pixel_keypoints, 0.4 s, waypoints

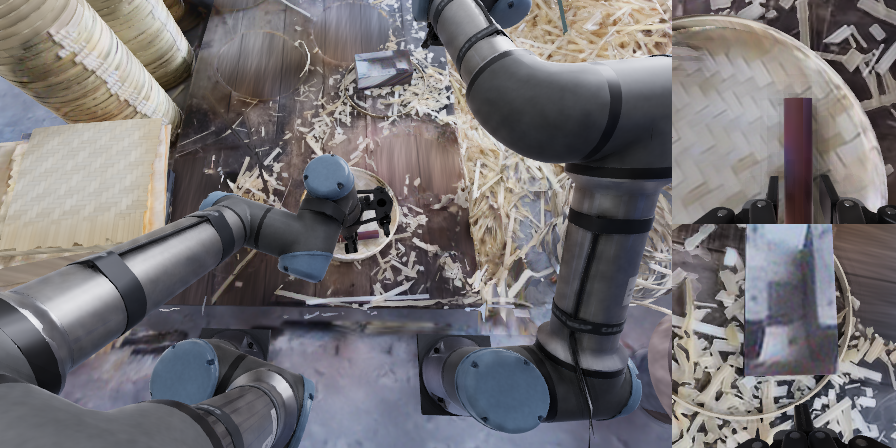R 256 -509 881, -28 17 95, -12 -98 14, 0. L 41 26 766, 17 32 93, 11 93 -34, 32. Camera 769, -4 -34 -94

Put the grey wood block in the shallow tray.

R616181500590240499589226501 L507433440518484448514449451
